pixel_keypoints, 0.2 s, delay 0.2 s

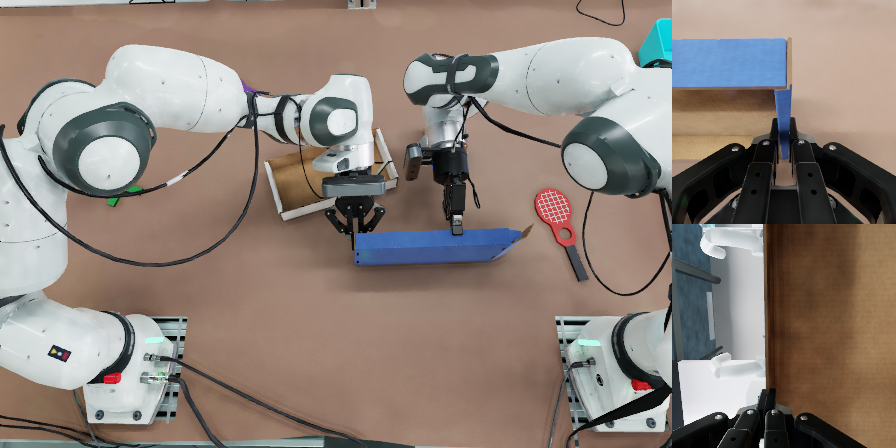R 248 13 918, 1 95 -32, 7 32 95, 3. L 45 44 990, 5 94 32, -100 4 4, 11. Camera 1036, -4 -33 -94

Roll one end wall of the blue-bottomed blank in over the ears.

R615429499624501478618516519 L515451500512530499521529500
